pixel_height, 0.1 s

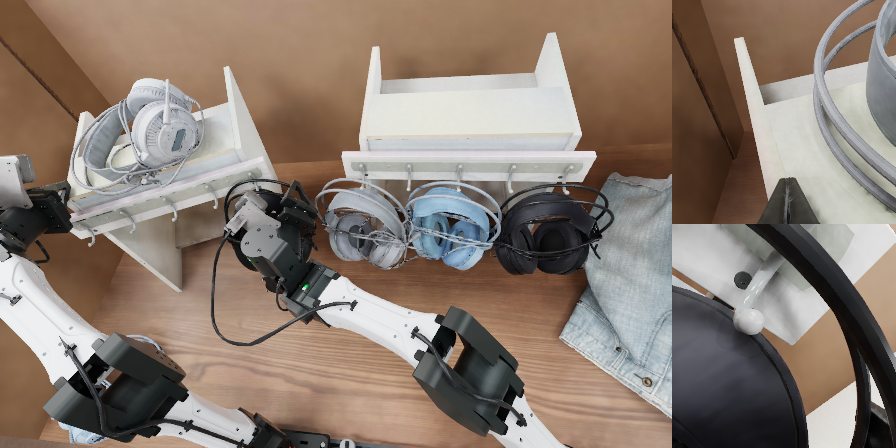R -196 561 444, -8 8 99, 76 -64 11, 68. L -559 437 419, 0 31 95, 100 7 -2, 0. Camera 859, -14 82 55, 99 17 0

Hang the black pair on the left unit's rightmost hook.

R286205277497497496459 L072193402496502492500
